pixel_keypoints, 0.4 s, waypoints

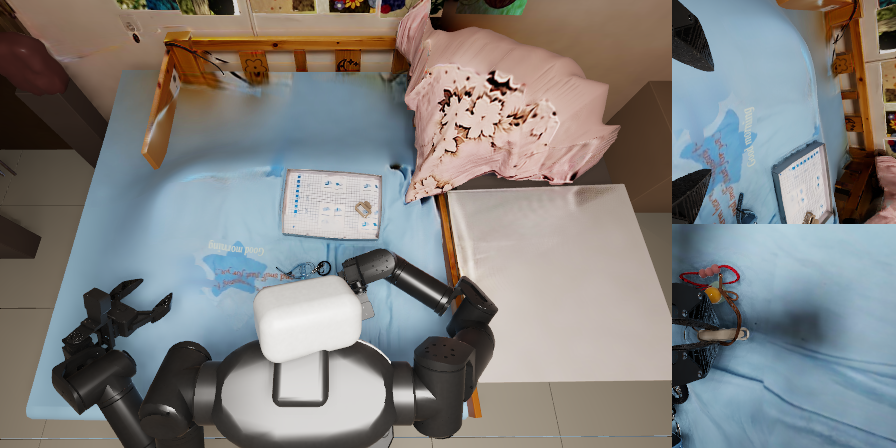R 37 194 1310, -7 22 97, -95 29 -13, 13. L -488 169 1060, 33 -47 82, 92 36 -17, 92. Camera 1320, 1 -40 -91

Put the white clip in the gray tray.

R514574500513577499507581500
